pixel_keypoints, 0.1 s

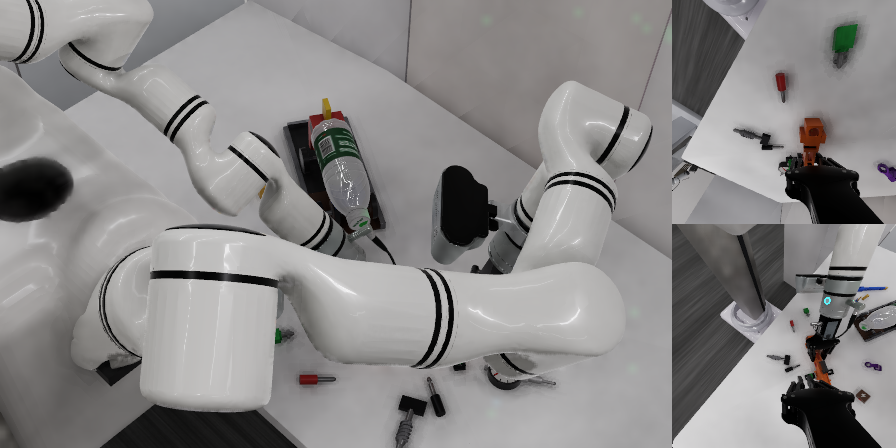R 144 120 1052, -26 61 75, 10 -75 65, 14. L 97 131 1177, 61 58 54, -2 -67 74, 25. Camera 1012, 0 -66 -75

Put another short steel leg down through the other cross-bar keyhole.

R667567500626674501626641499 L511560493567619494570659494
